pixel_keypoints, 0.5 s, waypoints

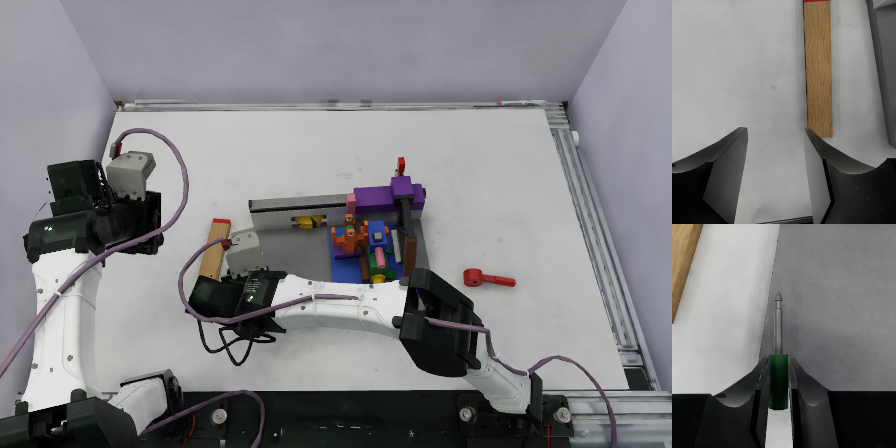R -144 139 932, -13 -19 97, 97 -24 9, 14. L -329 19 866, 10 -15 98, 99 14 -8, 44. Camera 954, 0 -52 -86

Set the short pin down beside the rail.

R400661531391622522401617523 L274536500330520500293512500
